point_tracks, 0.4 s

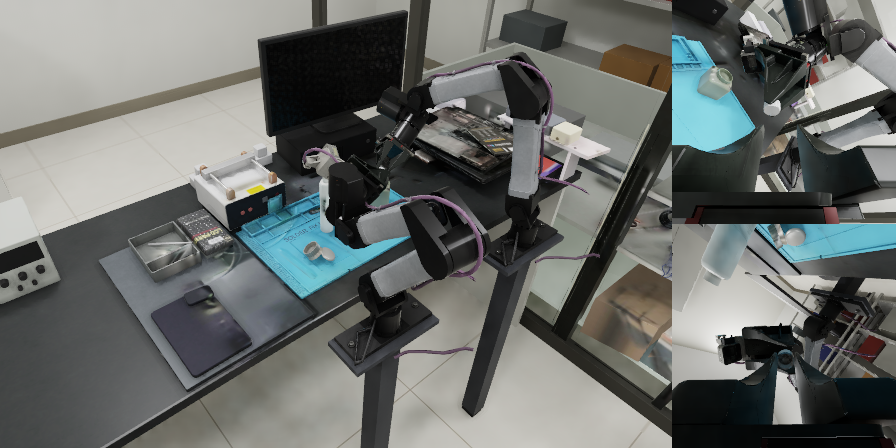R 108 -128 1204, -57 80 -15, 80 59 12, 21. L 98 -107 1158, 34 -59 73, 53 -52 -67, 40. Camera 846, 0 -78 -62
0: (408.7, 131.7, 1.222)
1: (374.3, 165.3, 1.202)
2: (387.7, 175.7, 1.207)
10: (362.8, 207.2, 1.070)
11: (386.4, 170.0, 1.138)
12: (371.0, 185.1, 1.178)

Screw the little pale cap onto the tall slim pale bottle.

0: (408.7, 131.7, 1.223)
1: (377.8, 168.0, 1.203)
2: (384.3, 173.0, 1.205)
10: (362.5, 201.0, 1.097)
11: (384.5, 164.6, 1.165)
12: (370.1, 180.0, 1.205)
